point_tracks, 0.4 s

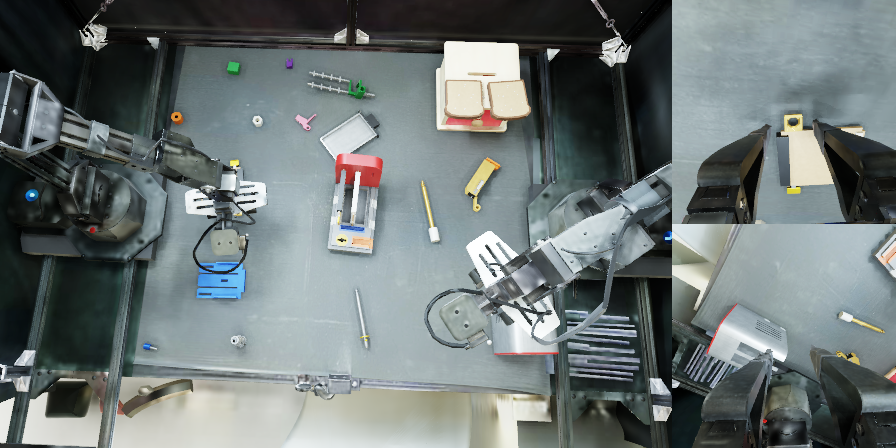R 233 108 775, -7 31 95, -53 -81 23, 31. L -204 -30 1058, 1 26 96, -99 11 -2, 37. Camera 1035, -1 -26 -97
0: (522.3, 279.2, 0.661)
1: (500.0, 310.0, 0.769)
2: (479.6, 281.4, 0.780)
10: (224.7, 190.6, 0.942)
11: (223.6, 211.0, 1.057)
12: (250.9, 207.9, 1.058)

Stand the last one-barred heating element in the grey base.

0: (522.2, 279.3, 0.661)
1: (500.0, 310.2, 0.769)
2: (479.5, 281.2, 0.780)
10: (224.9, 191.8, 0.948)
11: (223.3, 212.0, 1.063)
12: (250.9, 209.0, 1.065)
